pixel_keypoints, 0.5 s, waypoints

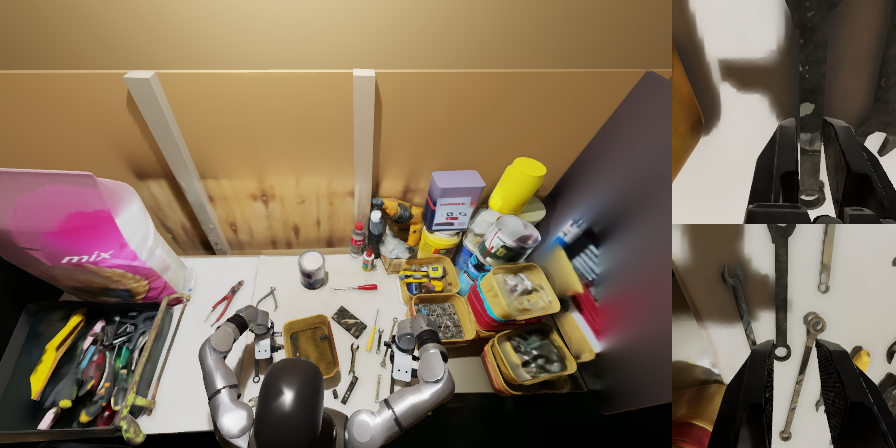R 190 429 869, -5 78 62, -98 -16 12, 22. L -240 415 1003, 0 65 76, -99 8 -7, 13. Camera 1051, 2 -66 -75

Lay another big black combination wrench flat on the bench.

R569676500567709501556705499 L427656502426677500439674502
